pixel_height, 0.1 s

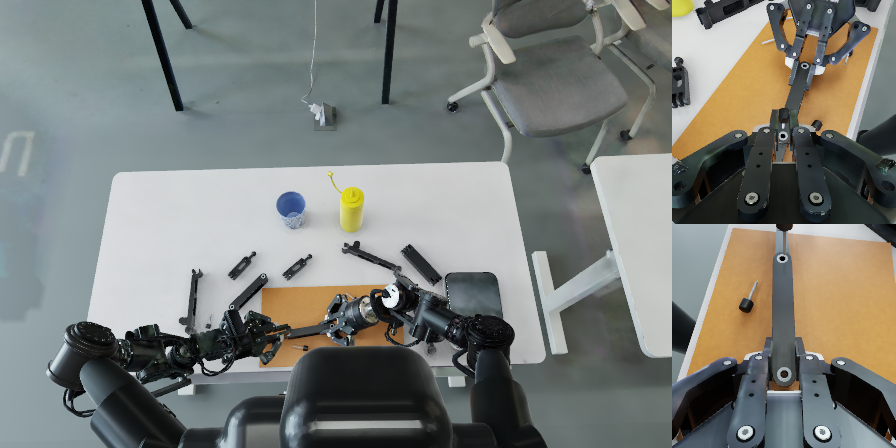R -38 1244 258, -66 74 -10, -15 0 99, 20. L -137 1185 240, 71 62 33, 44 -3 -90, 12. Camera 1272, -1 91 41, 100 1 0

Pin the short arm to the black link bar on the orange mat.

R326328026500500499488 L283331086500499500488
